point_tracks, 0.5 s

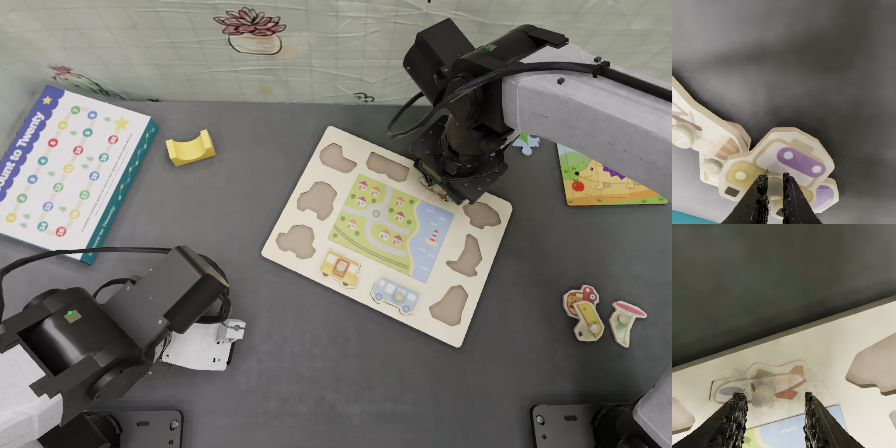R 146 -51 643, 0 33 95, 70 67 -23, 31. L -220 114 589, -20 3 98, -22 97 -7, 10. Camera 627, 1 -29 -96
0: (465.8, 143.5, 0.530)
1: (429.1, 174.4, 0.649)
2: (457.5, 199.0, 0.637)
10: (138.9, 334.7, 0.471)
11: (156.3, 327.2, 0.588)
12: (162.2, 303.7, 0.590)

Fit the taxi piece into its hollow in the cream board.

0: (533.0, 161.9, 0.477)
1: (480.4, 187.9, 0.597)
2: (508.4, 219.0, 0.585)
10: (137.7, 323.2, 0.447)
11: (157.5, 314.0, 0.564)
12: (161.5, 297.4, 0.565)
